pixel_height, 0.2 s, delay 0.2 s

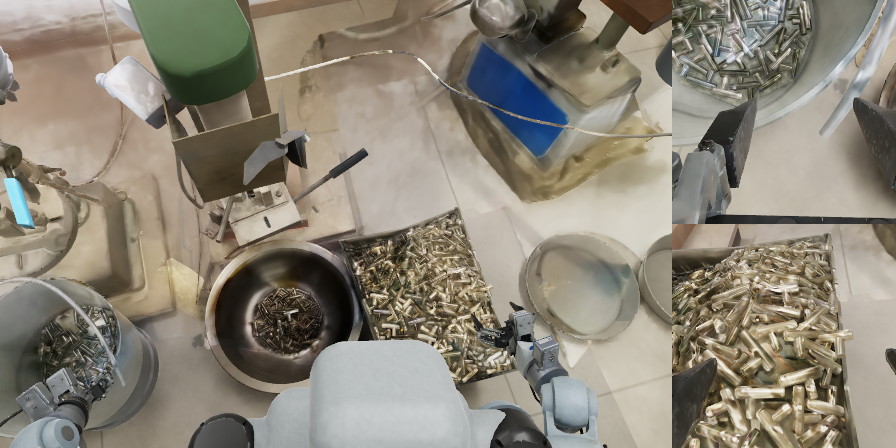R 372 1162 316, -24 58 78, 96 1 28, 101. L -535 1130 139, -19 87 46, 80 -13 58, 59. Camera 1542, 0 91 42, 100 0 0

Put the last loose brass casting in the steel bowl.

L081378390498497500501
